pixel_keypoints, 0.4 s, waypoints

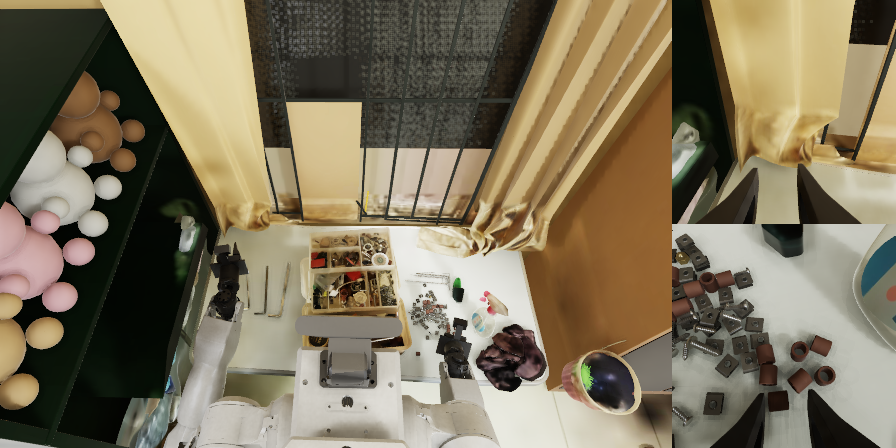R 403 389 1404, 23 -19 95, 96 22 -19, 26. L -329 72 1276, -12 -72 68, 99 -12 5, 23. Camera 1424, -2 -56 -83

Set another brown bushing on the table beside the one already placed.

R616690512606662512622669511 L394580499404533500387535500
